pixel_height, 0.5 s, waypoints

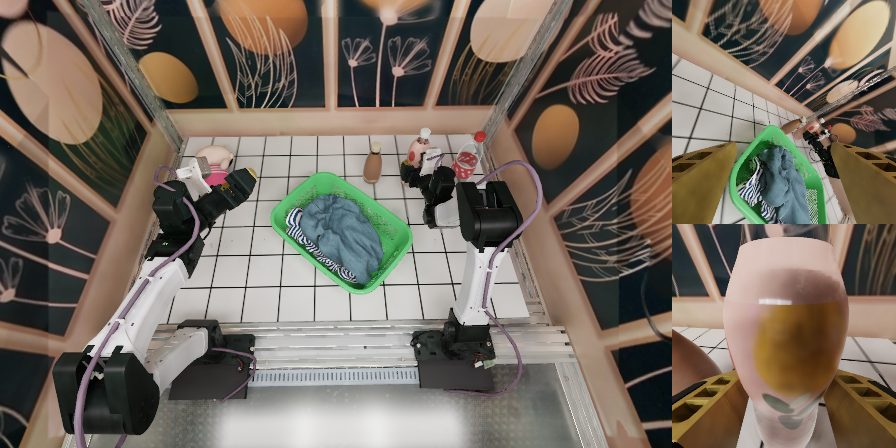R 260 751 661, -17 16 97, 99 2 17, 62. L -226 577 452, 48 19 86, 66 -72 -21, 92. Camera 849, 0 87 50, 100 0 0

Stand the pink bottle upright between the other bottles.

R420162095501503498460 L242180272500500500501
